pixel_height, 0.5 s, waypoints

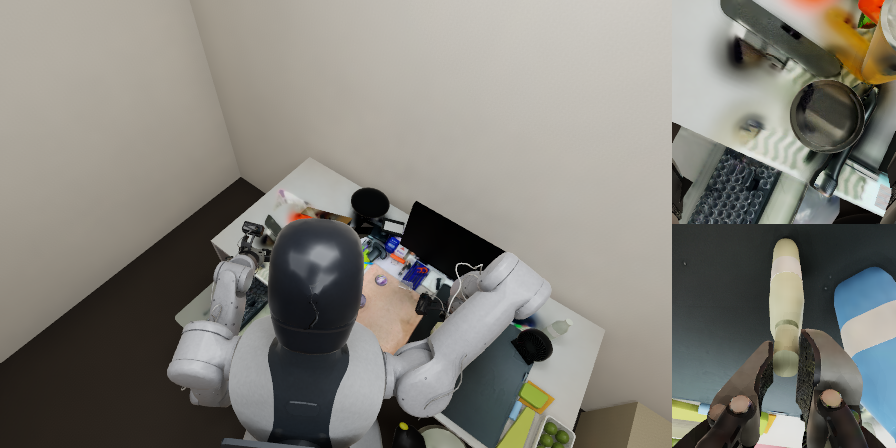R 422 1192 405, 0 100 0, 41 0 91, 14. L -232 1101 653, 19 58 79, 97 2 -25, 121. Camera 1332, 2 82 57, 100 -3 0

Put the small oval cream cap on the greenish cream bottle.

R445324132499500500486
